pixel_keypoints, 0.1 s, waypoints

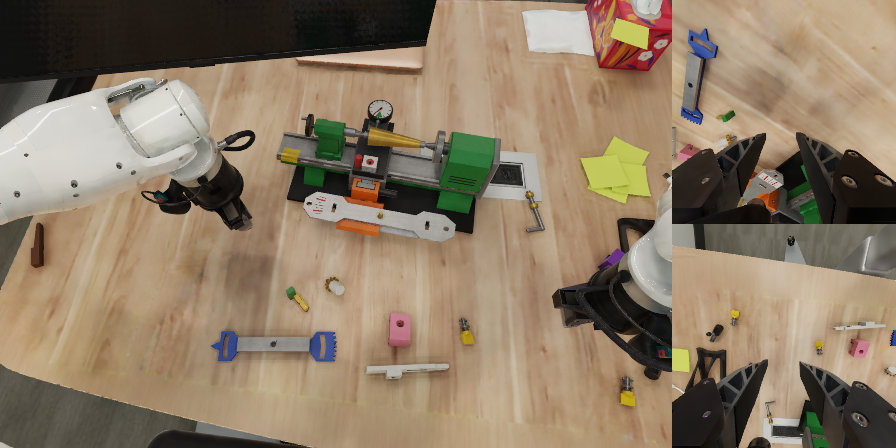R 333 127 624, 1 48 88, -100 -3 2, 39. L -156 -16 787, 20 43 88, -48 -74 47, 39. Camera 802, 0 -47 -88

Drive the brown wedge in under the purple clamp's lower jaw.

R795592500770641500723639500 L314447507339486503359510514
